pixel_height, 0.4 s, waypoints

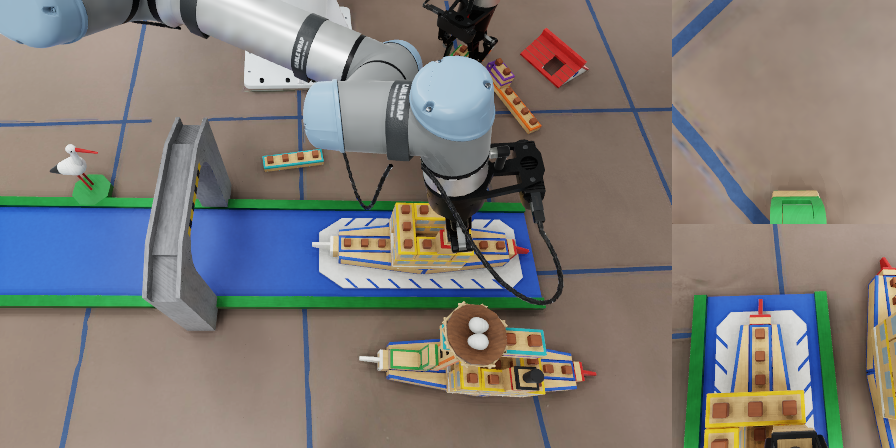R 217 603 274, 30 95 -2, -1 -2 -100, 31. L 334 778 815, 1 100 0, -77 1 64, 57. Camera 791, 4 91 42, 100 -5 0

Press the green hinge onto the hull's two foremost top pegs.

R454230185500500501470 L457060013500501500501
